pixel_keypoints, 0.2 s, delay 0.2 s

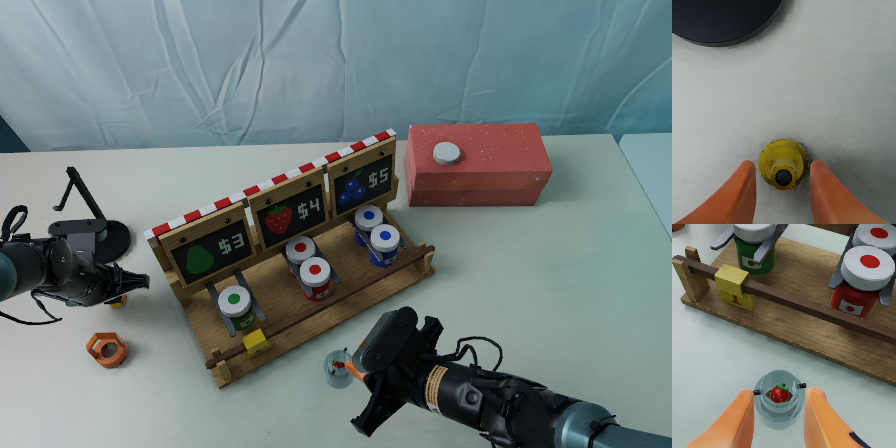R 32 175 652, -62 -2 78, 61 -64 47, 29. L -363 110 807, -2 30 95, 100 -6 4, 30. Camera 746, 0 -60 -80

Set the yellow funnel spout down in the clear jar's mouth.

R595737500513724498536677501 L242579503292598503264600504
